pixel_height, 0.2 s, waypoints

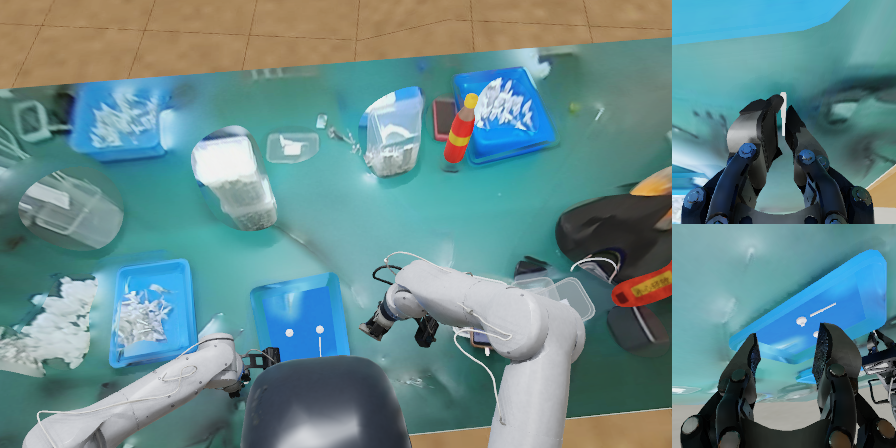R 78 1218 358, -31 95 -2, -44 -17 -88, 49. L -260 1323 237, 0 100 0, 18 0 -98, 1. Camera 1335, -1 89 46, 100 1 0

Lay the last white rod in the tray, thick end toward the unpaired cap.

R373324117500500500501 L237382035500500500499
